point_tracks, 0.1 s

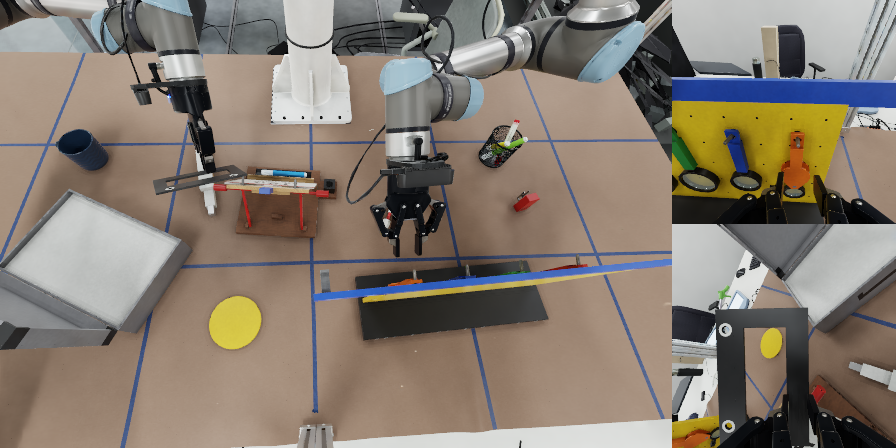R -281 -129 690, 9 90 42, -52 -32 79, 26. L 137 49 598, 5 96 27, -99 8 -9, 40. Camera 804, 5 -41 -91
0: (193.6, 108.3, 0.640)
1: (210.8, 167.6, 0.672)
2: (206.7, 164.0, 0.709)
10: (407.9, 187.4, 0.565)
11: (392.1, 251.0, 0.595)
12: (422.6, 248.3, 0.600)

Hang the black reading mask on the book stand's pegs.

0: (253.3, 105.7, 0.706)
1: (257.2, 160.0, 0.725)
2: (257.6, 159.7, 0.745)
10: (407.9, 187.4, 0.565)
11: (392.2, 251.0, 0.595)
12: (422.5, 248.3, 0.600)
